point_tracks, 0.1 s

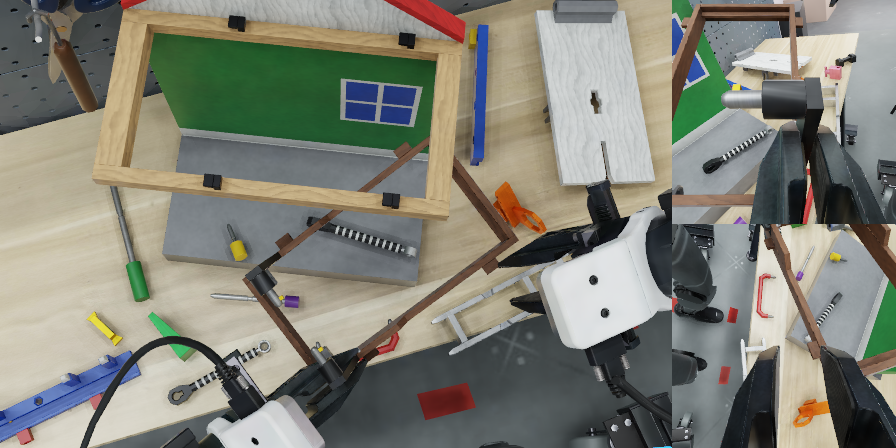R 127 40 628, -68 20 70, -34 -94 -6, 23. L 9 101 655, 74 -57 36, 61 79 0, 5. Camera 791, 0 -26 -96
0: (686.1, 251.5, 0.543)
1: (530.5, 311.1, 0.629)
2: (510.4, 252.9, 0.626)
10: (217.8, 474.5, 0.612)
11: (359.5, 377.7, 0.655)
12: (338.4, 350.1, 0.655)

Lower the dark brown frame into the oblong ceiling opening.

0: (686.1, 251.5, 0.543)
1: (530.5, 310.9, 0.629)
2: (510.4, 253.0, 0.626)
10: (242.0, 454.5, 0.619)
11: (388.7, 371.2, 0.658)
12: (374.3, 347.6, 0.658)
